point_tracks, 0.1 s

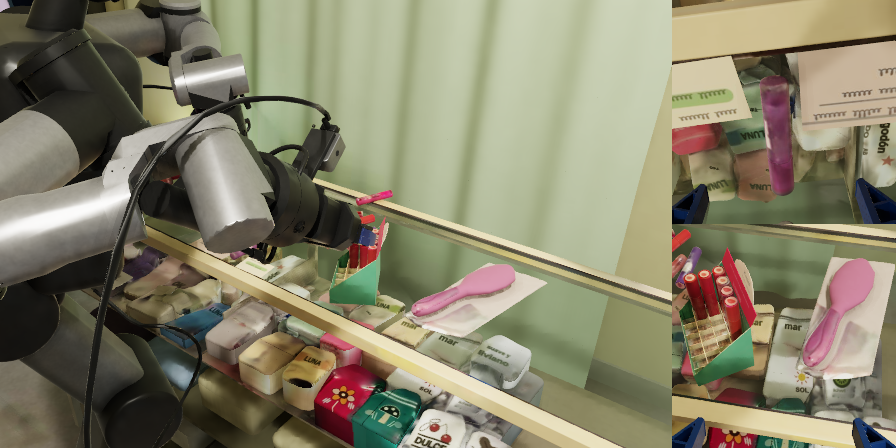R 10 15 849, 42 17 89, 87 20 -45, 69. L -179 -11 1211, 10 82 57, -74 -32 59, 68. Camera 648, -1 -88 -48
0: (301.0, 219.6, 0.743)
1: (315.0, 228.6, 0.869)
2: (374.0, 242.6, 0.829)
10: (228.4, 162.6, 1.143)
11: (225.9, 210.8, 1.237)
12: (256.5, 225.6, 1.185)

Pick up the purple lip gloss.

0: (308.3, 218.5, 0.751)
1: (318.3, 230.4, 0.876)
2: (373.5, 234.7, 0.845)
10: (228.3, 170.0, 1.147)
11: (232.2, 220.7, 1.229)
12: (249.4, 229.1, 1.200)
